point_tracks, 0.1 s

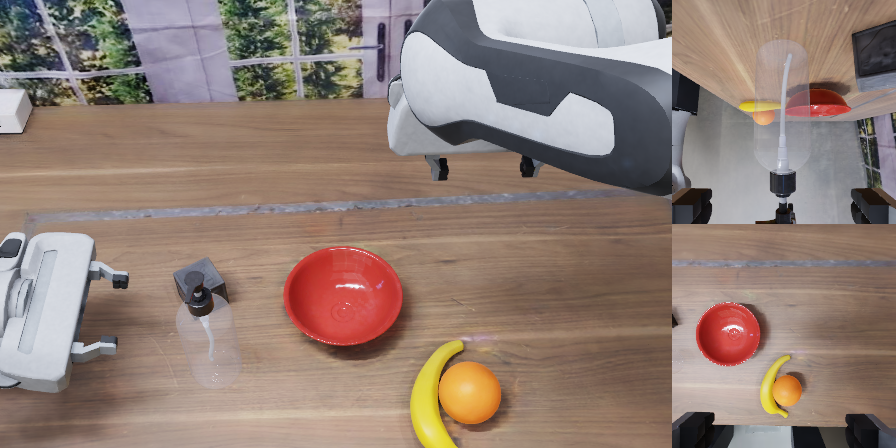R 151 -57 726, 1 64 77, 100 -4 3, 78. L -265 104 853, 98 8 16, -4 -77 64, 77. Camera 869, 0 -64 -76
0: (505.9, 72.3, 0.634)
1: (437.1, 169.1, 0.725)
2: (532.7, 165.5, 0.727)
10: (7.0, 305.4, 0.834)
11: (119.7, 278.1, 0.884)
12: (106.8, 347.3, 0.822)

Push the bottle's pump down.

0: (505.8, 72.1, 0.634)
1: (437.0, 169.1, 0.725)
2: (532.7, 165.4, 0.727)
10: (6.7, 304.4, 0.829)
11: (120.1, 276.7, 0.879)
12: (106.9, 346.8, 0.816)
